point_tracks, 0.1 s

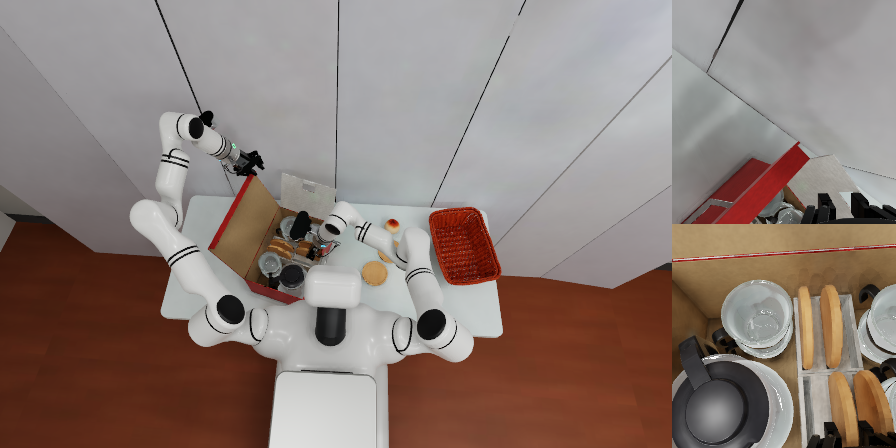R -89 99 1349, -30 34 89, 33 -84 43, 20. L -239 -166 1167, 31 16 94, 78 -60 -16, 22. Camera 1355, 1 -46 -89
0: (319.5, 242.0, 1.242)
1: (308.6, 257.3, 1.341)
2: (312.7, 247.3, 1.358)
10: (234.8, 156.3, 1.055)
11: (262.1, 164.8, 1.164)
12: (251.6, 173.5, 1.171)

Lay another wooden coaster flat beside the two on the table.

0: (319.6, 241.5, 1.242)
1: (308.7, 256.7, 1.340)
2: (312.8, 246.8, 1.357)
10: (234.8, 156.4, 1.055)
11: (262.1, 164.8, 1.164)
12: (251.6, 173.5, 1.171)
